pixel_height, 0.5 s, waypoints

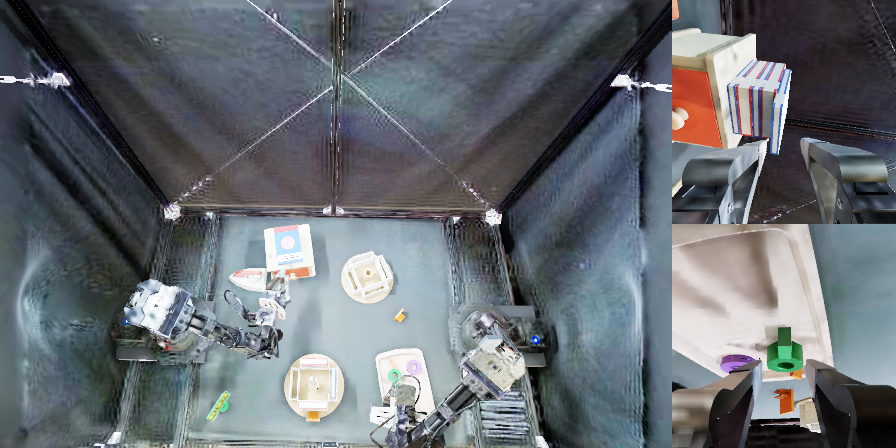R 195 1203 39, 9 77 63, -99 -1 15, 30. L -131 1067 355, 15 9 98, -10 -99 11, 28. Camera 1256, 2 90 44, 100 -2 0

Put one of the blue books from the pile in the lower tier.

R396397054500500500499 L284272179512511512501
